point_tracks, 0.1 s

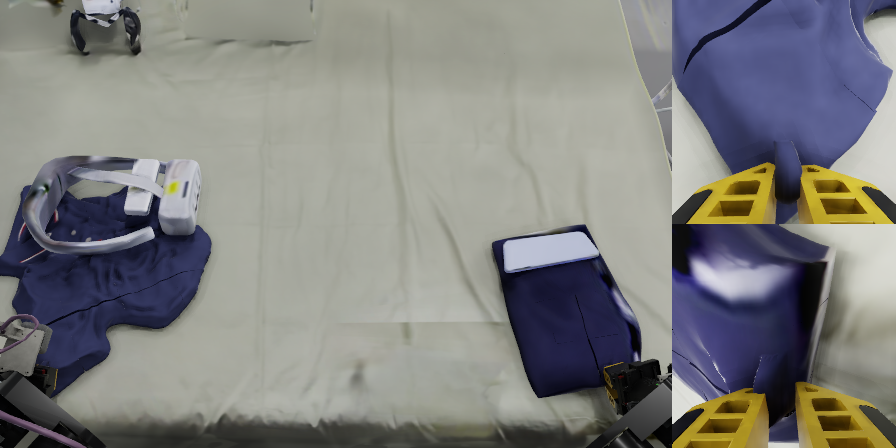R 458 262 1117, -21 -3 98, 20 98 7, 12. L -484 247 1108, 6 -4 100, 99 15 -6, 9. Camera 1119, 2 -55 -83
0: (661.2, 402.9, 1.000)
1: (610.0, 372.5, 1.116)
2: (613.3, 391.2, 1.118)
10: (1.2, 395.5, 0.988)
11: (50.4, 375.3, 1.107)
12: (33.5, 372.5, 1.108)

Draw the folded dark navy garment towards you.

0: (663.6, 401.2, 0.997)
1: (614.1, 372.9, 1.114)
2: (616.2, 384.3, 1.116)
10: (4.9, 395.6, 0.989)
11: (54.2, 374.1, 1.107)
12: (42.9, 371.5, 1.109)
